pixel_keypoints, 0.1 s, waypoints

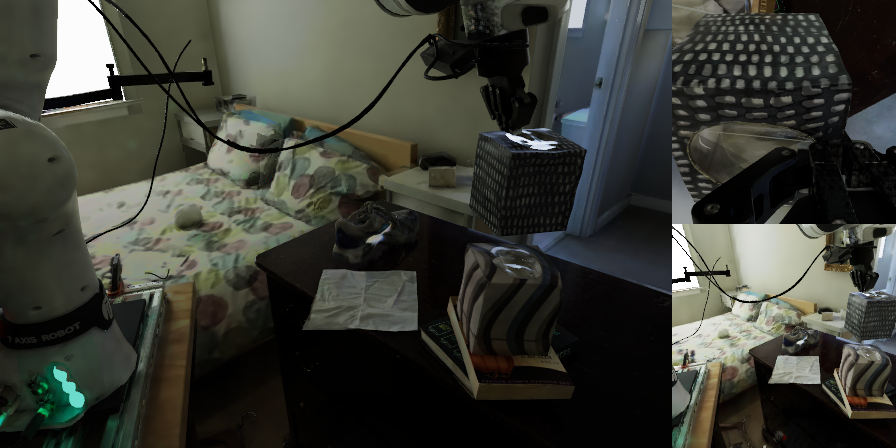R 283 -134 682, 31 82 47, -14 -45 88, 10. Camera 525, -6 -90 -44

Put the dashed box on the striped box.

R666266431678389443673382431
